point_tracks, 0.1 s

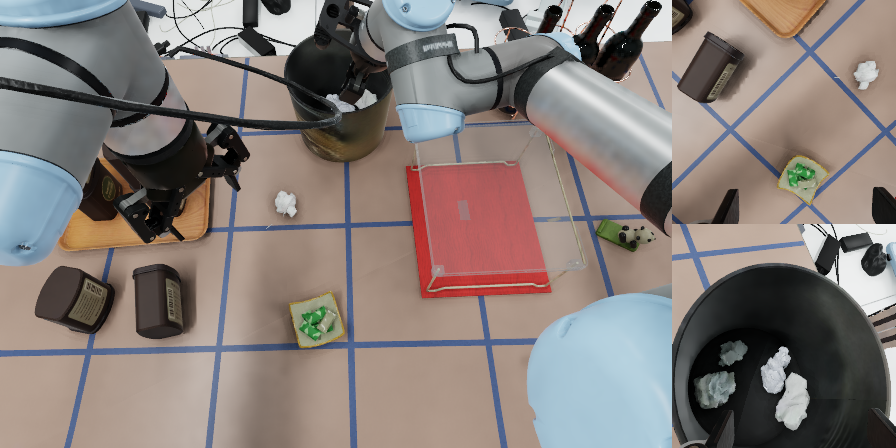R 32 -281 773, -21 -9 97, 35 -94 -1, 88. L -159 -17 531, 4 42 91, 69 -67 28, 87. Camera 804, -4 -42 -91
0: (373.3, 47.2, 0.656)
1: (343.4, 95.9, 0.774)
2: (364.4, 39.5, 0.773)
10: (168.9, 155.5, 0.422)
11: (239.5, 182.4, 0.546)
12: (172.7, 240.0, 0.516)

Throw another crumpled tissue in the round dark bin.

0: (425.7, 58.9, 0.625)
1: (395.4, 117.7, 0.740)
2: (411.4, 59.4, 0.748)
10: (168.9, 155.4, 0.422)
11: (239.7, 182.3, 0.546)
12: (172.5, 240.1, 0.516)
